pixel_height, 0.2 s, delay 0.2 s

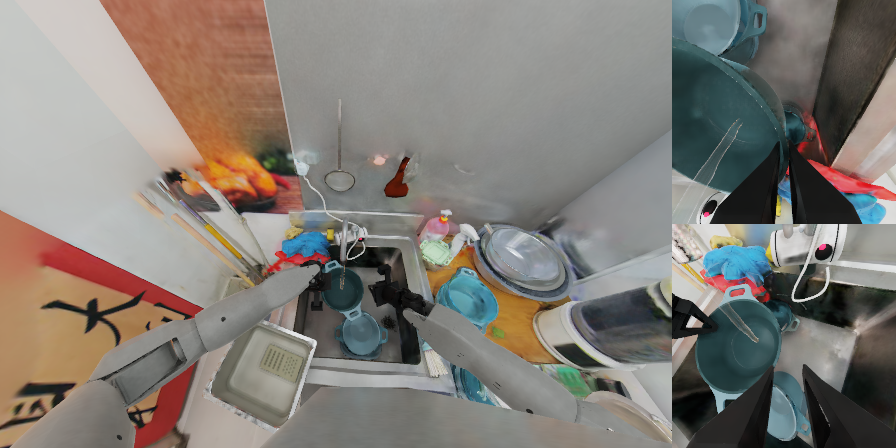R 152 748 271, -39 72 57, 91 20 36, 33. L -60 805 289, 10 99 12, -100 10 1, 9. Base. Camera 1092, 0 79 62, 100 0 0

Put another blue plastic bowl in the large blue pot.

R371286339501499502501 L322287287500500500491 B500500500
